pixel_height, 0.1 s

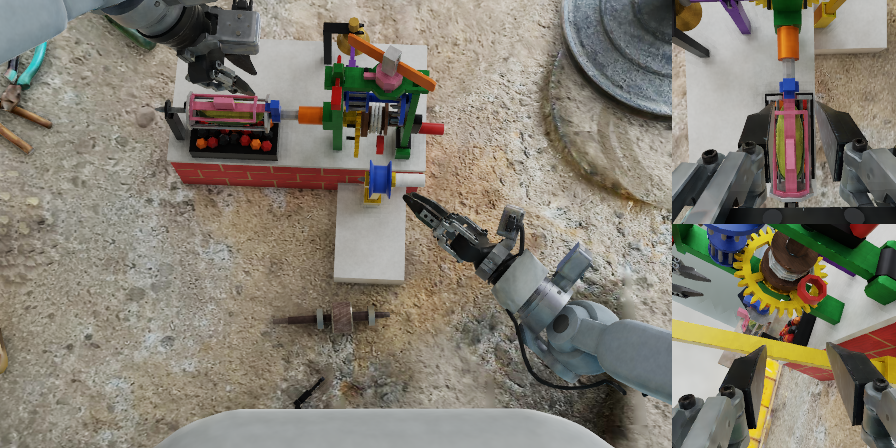R 109 1011 307, -76 3 65, 35 86 36, 41. L -109 878 422, 40 92 0, -4 2 -100, 27. Camera 1201, 0 97 26, 100 0 0

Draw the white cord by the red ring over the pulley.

R412185187495504509501 L250081323500500500501
